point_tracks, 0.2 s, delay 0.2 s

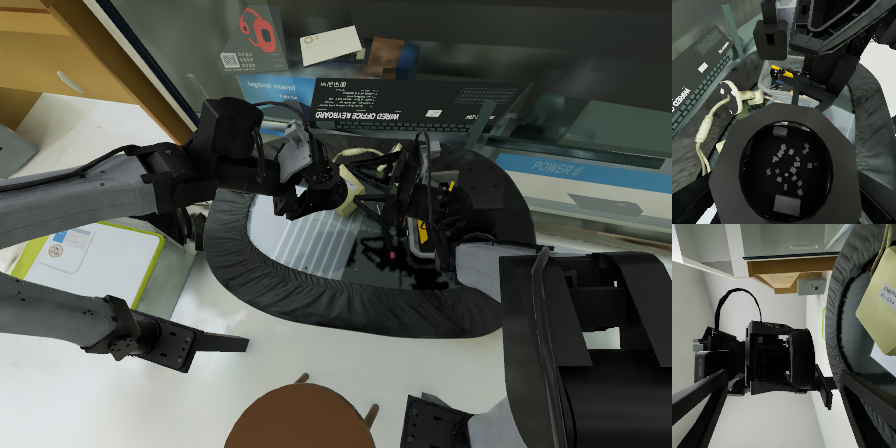R 39 -65 512, -92 -29 27, 12 43 89, 98. L -17 -64 533, 86 9 51, 16 89 -43, 63. Camera 612, -13 -39 -91
0: (431.0, 204.9, 0.480)
1: (357.4, 163.8, 0.459)
2: (361.2, 202.3, 0.564)
10: (258.9, 176.0, 0.472)
11: (330.2, 208.2, 0.515)
12: (323.1, 168.2, 0.551)

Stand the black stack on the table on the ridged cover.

0: (465.4, 209.9, 0.450)
1: (387.6, 168.9, 0.427)
2: (385.5, 207.4, 0.534)
10: (237.8, 205.7, 0.503)
11: (305.8, 223.0, 0.554)
12: (303.1, 202.4, 0.572)
